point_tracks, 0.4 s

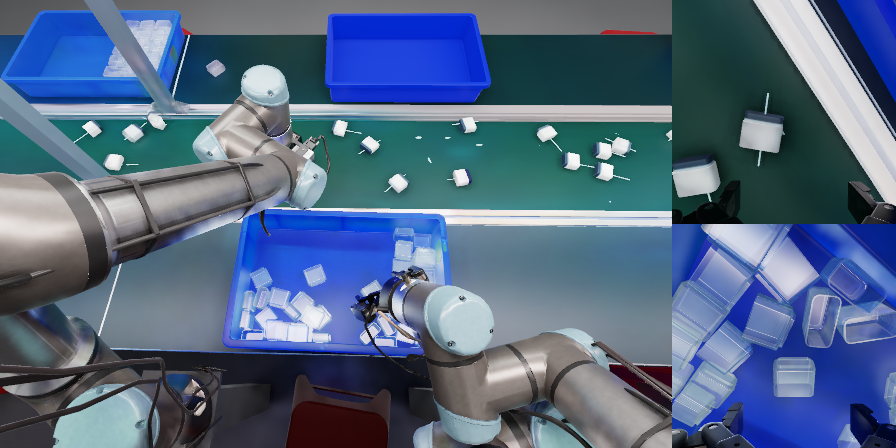R 85 134 705, -22 5 97, -84 50 -22, 88. L -137 -120 852, -6 37 93, -58 74 -33, 87. Camera 765, -1 -41 -91
0: (400.0, 297.0, 0.588)
1: (397.3, 274.3, 0.717)
2: (355.5, 302.2, 0.694)
10: (276.9, 149.2, 0.740)
11: (268.1, 191.7, 0.834)
12: (295.0, 162.0, 0.869)

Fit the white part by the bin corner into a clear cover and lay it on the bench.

0: (400.2, 297.1, 0.589)
1: (397.5, 274.4, 0.717)
2: (355.7, 302.3, 0.694)
10: (302.7, 151.8, 0.740)
11: (288.8, 191.4, 0.837)
12: (319.9, 165.5, 0.868)
